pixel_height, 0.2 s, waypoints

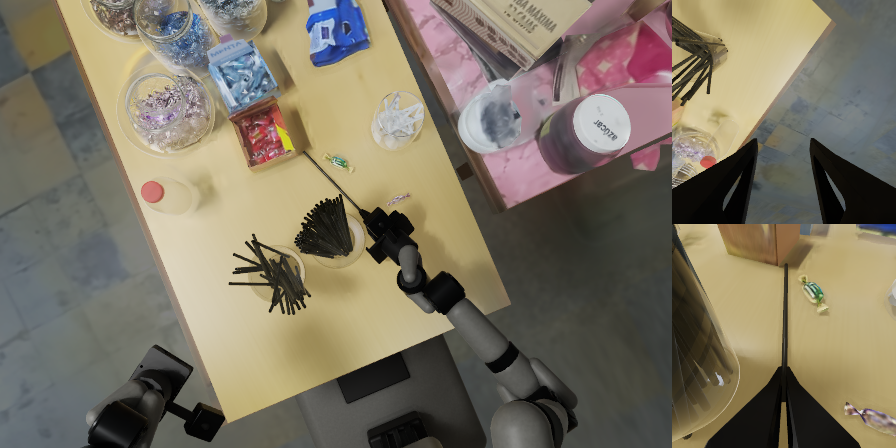R 60 1270 67, -59 54 60, 71 0 70, 3. L -260 957 -195, -4 100 4, -54 1 -84, 47. Camera 1282, 0 100 4, 100 0 0

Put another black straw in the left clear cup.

R365215012500500500497 L166374325500500500501
